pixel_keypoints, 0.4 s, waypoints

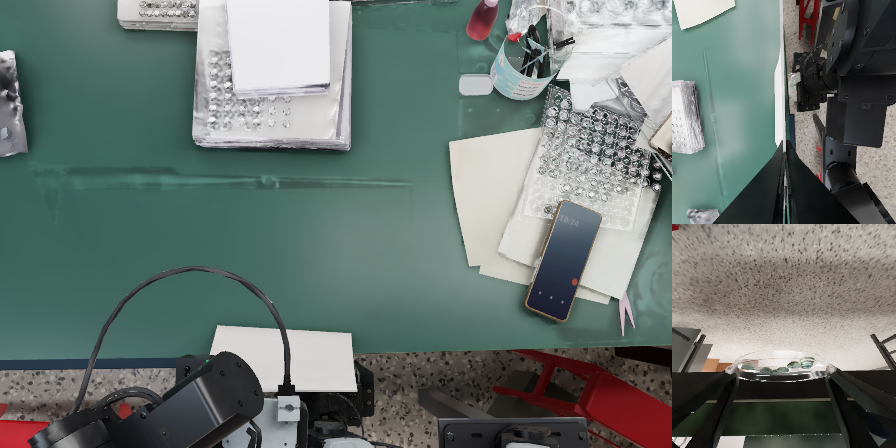R -16 226 810, -2 -33 94, -100 3 -1, 92. L -103 183 591, 29 1 96, -3 100 0, 1. Camera 797, 0 -23 -97

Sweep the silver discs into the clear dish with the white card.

R490798500524716500455720500 L347868486403812491403789491
